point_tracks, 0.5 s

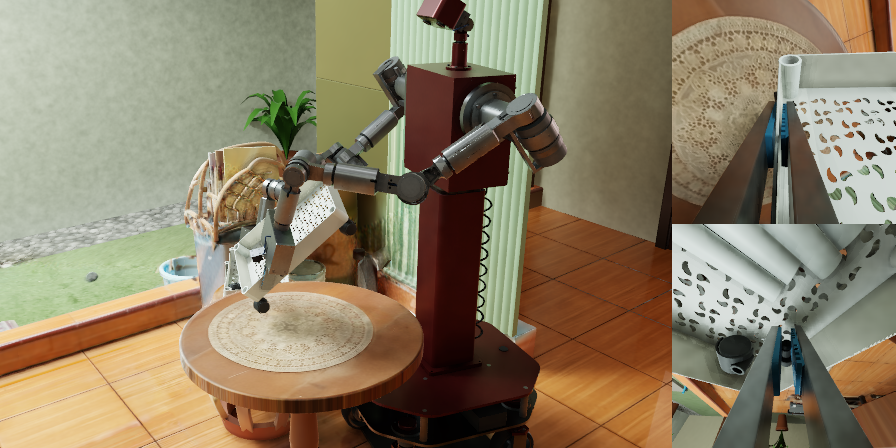R -241 185 2117, -18 97 18, 69 26 -68, 8. L -166 141 1728, -26 82 51, -21 -56 80, 4. Camera 847, 0 -94 -34
0: (260.0, 247.7, 2.096)
1: (250.5, 285.7, 2.127)
2: (256.3, 288.7, 2.108)
10: (277.1, 242.4, 1.667)
11: (265.7, 279.9, 1.738)
12: (267.0, 286.2, 1.718)

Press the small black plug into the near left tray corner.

0: (260.0, 238.9, 2.088)
1: (251.3, 277.5, 2.117)
2: (255.5, 279.6, 2.103)
10: (277.7, 242.7, 1.670)
11: (266.4, 280.5, 1.740)
12: (267.5, 285.8, 1.724)
